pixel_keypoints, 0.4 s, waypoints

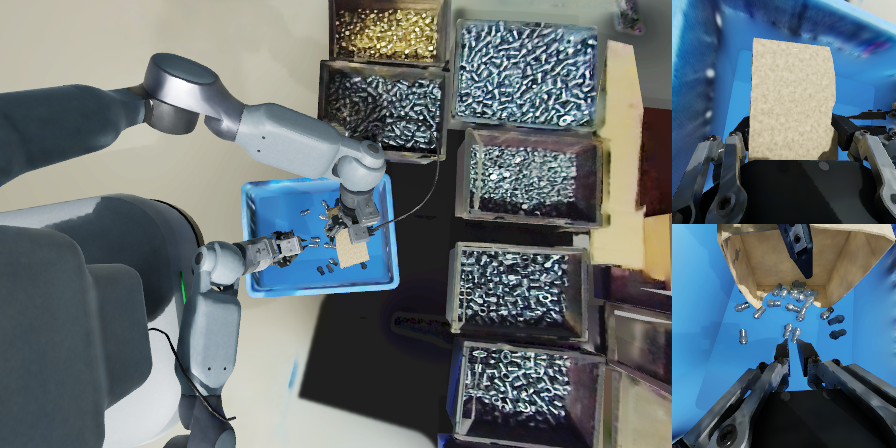R -87 54 997, 53 -9 84, 29 95 -8, 13. L 27 41 971, -8 53 84, -95 22 -23, 79. Camera 1058, 0 -8 -100

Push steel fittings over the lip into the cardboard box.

R442534524464520528468532529 L514487502494529503525517501
